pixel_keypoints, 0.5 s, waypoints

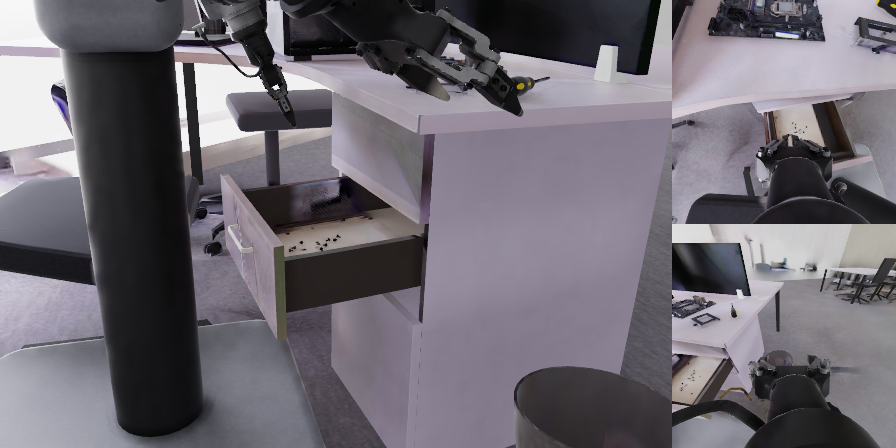R 122 -104 508, 71 38 59, 50 30 -81, 88. L -81 -189 1110, 40 84 36, 20 31 -93, 8. Camera 150, 1 -93 -37

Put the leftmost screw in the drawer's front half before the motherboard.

L440165499478250491479249487
